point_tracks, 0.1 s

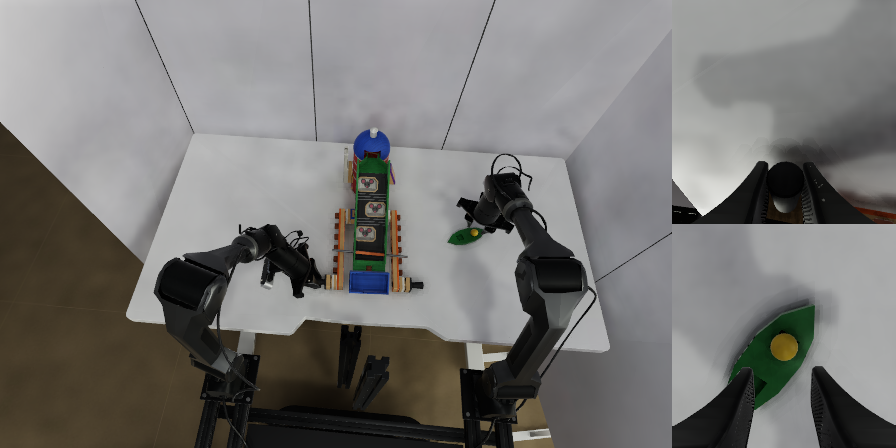R 379 6 1069, 8 40 91, 82 50 -29, 31. L -53 148 1034, 48 52 71, 4 -82 57, 17. Camera 993, 1 -49 -87
0: (490.4, 206.5, 0.960)
1: (469.3, 221.4, 1.077)
2: (486.8, 231.0, 1.062)
10: (289.3, 260.3, 0.949)
11: (316.1, 274.9, 1.045)
12: (315.1, 288.0, 1.023)

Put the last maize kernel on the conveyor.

0: (488.9, 208.6, 0.974)
1: (468.3, 223.2, 1.091)
2: (485.5, 232.7, 1.076)
10: (289.3, 260.2, 0.949)
11: (315.9, 277.8, 1.040)
12: (315.3, 284.8, 1.028)
